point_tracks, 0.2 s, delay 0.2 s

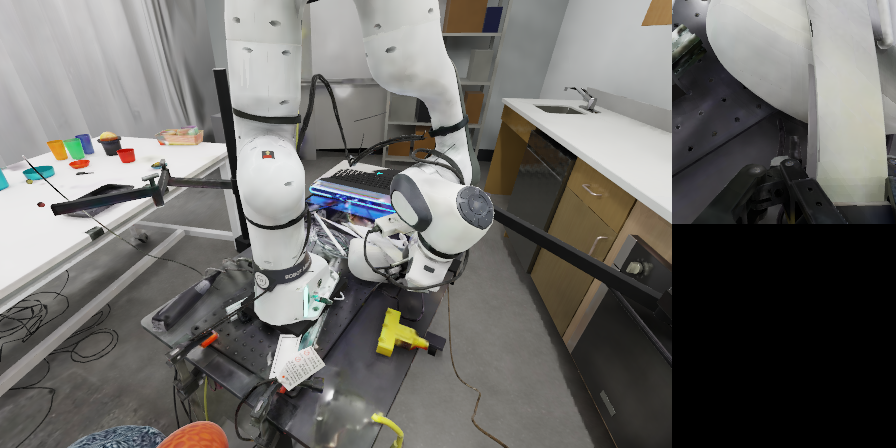R 160 130 790, -17 46 87, 90 -29 33, 45. Camera 588, 0 -86 -51
0: (419.2, 258.8, 0.685)
1: (389.1, 280.5, 0.779)
2: (410.6, 271.5, 0.800)

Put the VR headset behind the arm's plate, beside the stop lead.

0: (423.0, 250.2, 0.663)
1: (398.0, 269.7, 0.765)
2: (406.4, 266.4, 0.772)
